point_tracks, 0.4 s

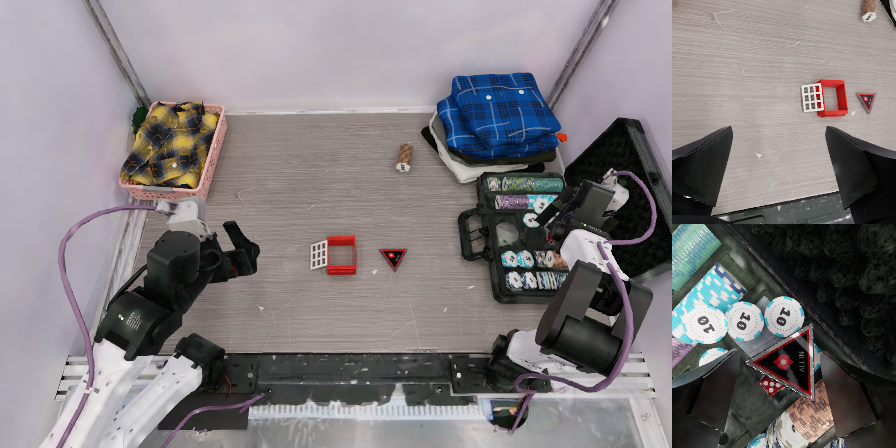R 526 12 992, 49 -16 86, 71 65 -28, 72. L -198 48 819, 20 -50 84, 94 -13 -31, 89. Camera 955, -2 -50 -87
0: (562.6, 239.1, 0.890)
1: (547.9, 216.2, 1.005)
2: (582.3, 242.4, 0.979)
10: (202.9, 289.1, 0.718)
11: (257.4, 245.8, 0.802)
12: (207.5, 252.5, 0.836)

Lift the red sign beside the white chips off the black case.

0: (562.3, 238.9, 0.890)
1: (552.4, 219.5, 1.002)
2: (577.5, 238.9, 0.983)
